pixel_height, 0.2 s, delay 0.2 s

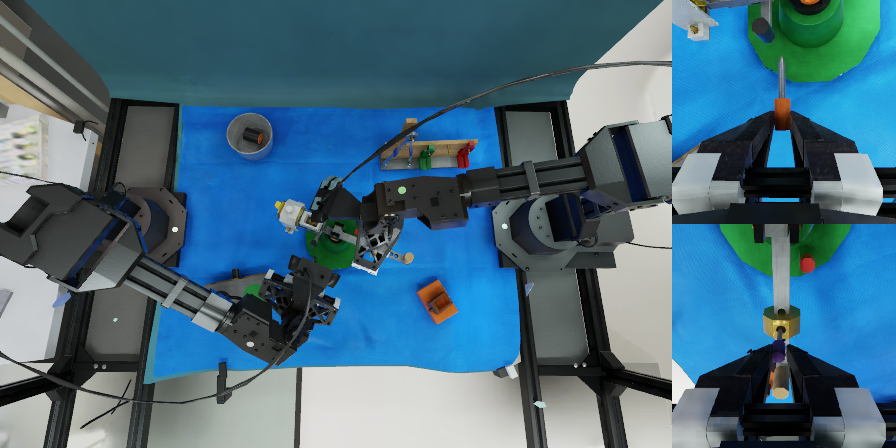R 93 628 113, 7 99 -9, 39 5 92, 11. L -51 696 49, 12 80 58, 91 14 -38, 12. Camera 772, 2 97 23, 100 -2 0

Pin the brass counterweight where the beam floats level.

R377243134500500499489 L307276076500500500492
